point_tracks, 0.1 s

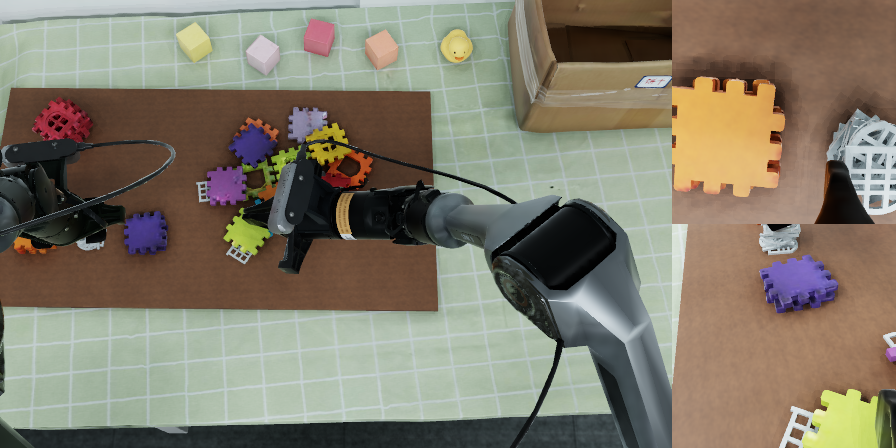R -105 -10 976, -87 0 50, 20 -92 35, 0. L -324 6 977, -2 16 99, 99 -11 3, 37. Camera 971, 0 -34 -94
0: (335.6, 215.4, 0.916)
1: (252.1, 223.4, 0.972)
2: (255.8, 209.0, 0.979)
10: (48.4, 212.8, 0.858)
11: (103.9, 226.6, 0.978)
12: (59.4, 231.3, 0.976)

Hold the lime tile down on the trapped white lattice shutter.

0: (337.4, 215.9, 0.925)
1: (254.7, 224.1, 0.981)
2: (258.4, 210.0, 0.988)
10: (45.4, 205.0, 0.839)
11: (104.7, 221.4, 0.958)
12: (55.0, 225.5, 0.956)
